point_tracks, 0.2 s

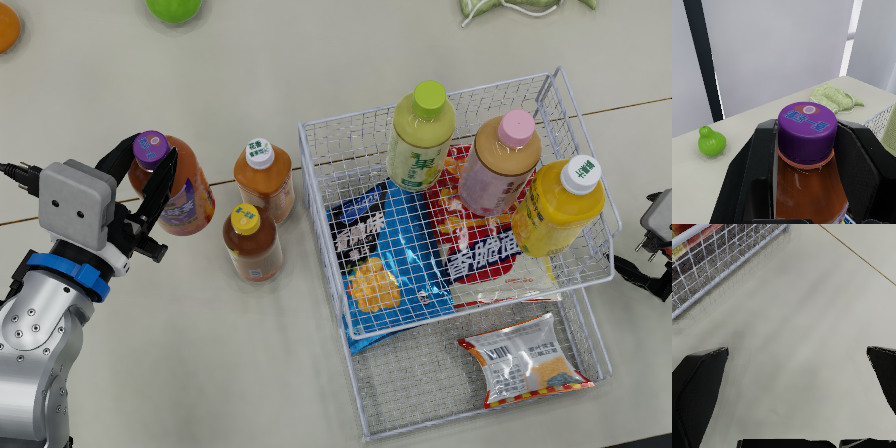R 343 5 933, -48 -32 82, 62 -78 6, 82. L -150 -60 663, 40 -82 40, 91 39 -13, 28. Camera 942, 0 -34 -94
0: (723.3, 265.4, 0.835)
1: (606.4, 262.8, 0.930)
2: (659.4, 194.0, 0.936)
10: (74.3, 275.0, 0.614)
11: (178.6, 162.1, 0.659)
12: (126.8, 140.2, 0.666)

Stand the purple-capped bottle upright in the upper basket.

0: (723.2, 265.4, 0.835)
1: (606.4, 262.8, 0.930)
2: (659.3, 193.9, 0.936)
10: (107.4, 261.8, 0.578)
11: (204.6, 142.2, 0.628)
12: (182.3, 132.1, 0.631)
